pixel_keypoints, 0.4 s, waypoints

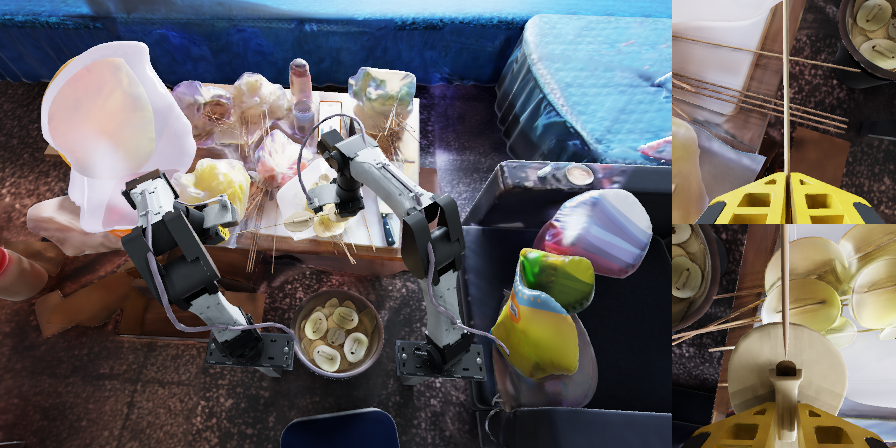R 23 -38 930, -5 45 89, -21 -88 43, 8. L -284 27 906, 49 32 81, 22 85 -47, 1. Camera 1363, 0 -48 -88

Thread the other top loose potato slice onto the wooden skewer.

R509442498506484500504475496 L350493500389519502389513498
